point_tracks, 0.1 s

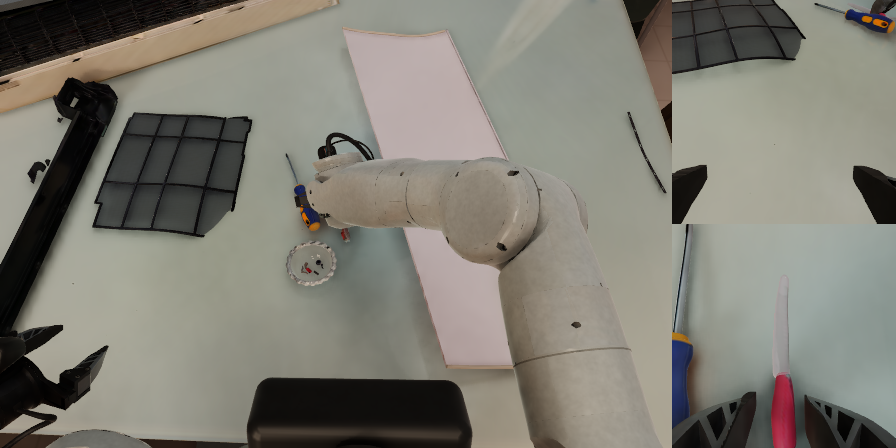R -7 -52 1020, -9 -2 100, 97 -23 8, 26. L -383 178 770, 35 -32 88, 91 33 -24, 80. Camera 852, 1 -53 -85
0: (338.1, 195.7, 0.900)
1: (321.1, 200.3, 1.018)
2: (343.7, 195.0, 1.022)
10: (3.3, 393.6, 0.664)
11: (104.4, 357.3, 0.757)
12: (51.2, 331.2, 0.782)

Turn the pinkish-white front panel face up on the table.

0: (338.2, 193.3, 0.898)
1: (321.2, 197.3, 1.016)
2: (344.2, 192.0, 1.020)
